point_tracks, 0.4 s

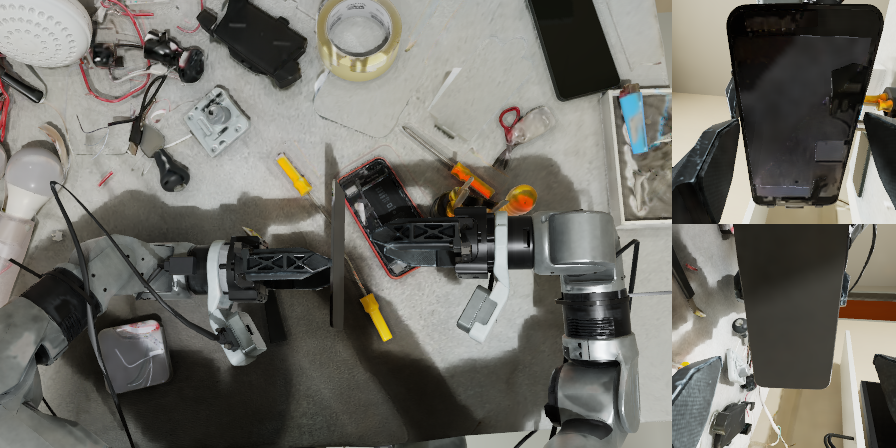R 50 19 664, -98 2 22, -22 -21 -95, 82. L -9 43 674, 99 -2 -15, 16 18 97, 66. Camera 832, 0 -18 -98
0: (520.4, 242.6, 0.638)
1: (396.1, 254.0, 0.712)
2: (380.4, 233.8, 0.615)
10: (206.3, 270.3, 0.693)
11: (333.7, 274.1, 0.716)
12: (318.5, 263.0, 0.633)

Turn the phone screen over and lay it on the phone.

0: (515.7, 237.1, 0.633)
1: (391.0, 249.0, 0.708)
2: (374.5, 231.2, 0.610)
10: (211.2, 268.3, 0.688)
11: (339.3, 270.9, 0.700)
12: (322.9, 261.2, 0.628)
